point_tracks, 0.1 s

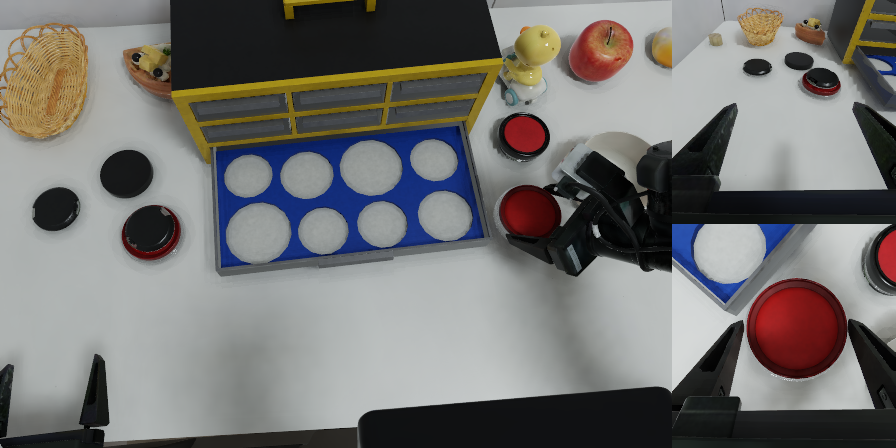R 243 -12 638, -52 -19 83, 67 -69 26, 81. L -293 152 538, -8 -88 47, 99 -12 -6, 92. Camera 656, 0 -34 -94
0: (631.7, 234.2, 0.538)
1: (510.5, 242.9, 0.625)
2: (557.6, 186.6, 0.652)
10: (28.8, 502.8, 0.481)
11: (104.0, 365.6, 0.535)
12: (0.4, 377.2, 0.541)

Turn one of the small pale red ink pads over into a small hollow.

0: (619.9, 217.9, 0.514)
1: (501.4, 221.7, 0.607)
2: (547.3, 175.4, 0.628)
10: (20.6, 480.9, 0.469)
11: (106.6, 347.7, 0.533)
12: (3.6, 357.8, 0.541)
